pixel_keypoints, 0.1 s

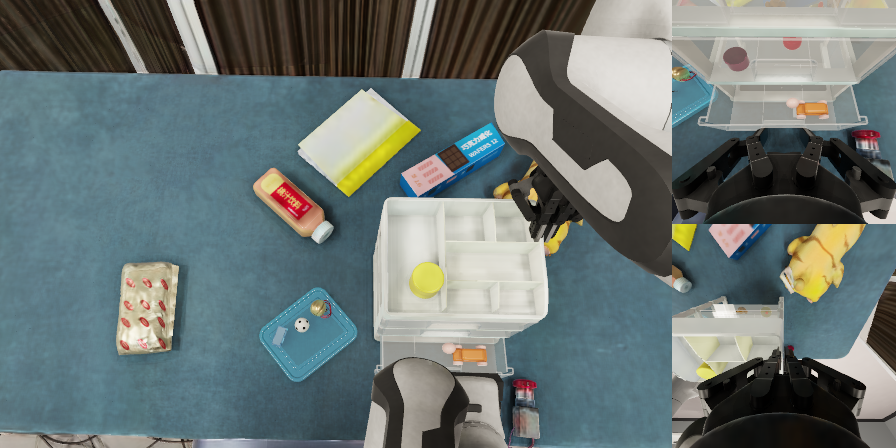R 274 5 652, 0 67 74, 100 2 -1, 5. L 168 251 782, 3 -14 99, 100 2 -3, 53. Camera 852, -1 -37 -93

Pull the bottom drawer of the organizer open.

R740402499698506499714506499 L621794503637734503572731503
